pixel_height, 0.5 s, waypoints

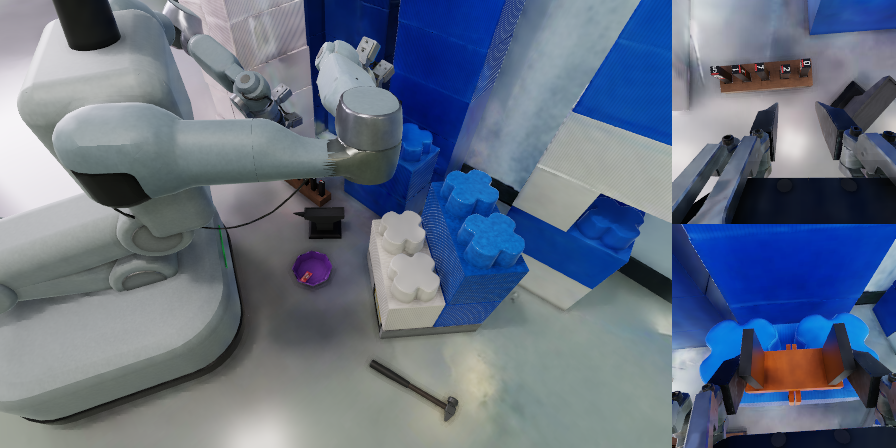R 157 566 894, 52 68 51, 70 -1 -71, 73. L -141 747 895, 27 93 25, 68 0 -73, 34. Camera 1022, 0 79 62, 100 0 0

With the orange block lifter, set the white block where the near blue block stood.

R389104457500499500498 L296153275
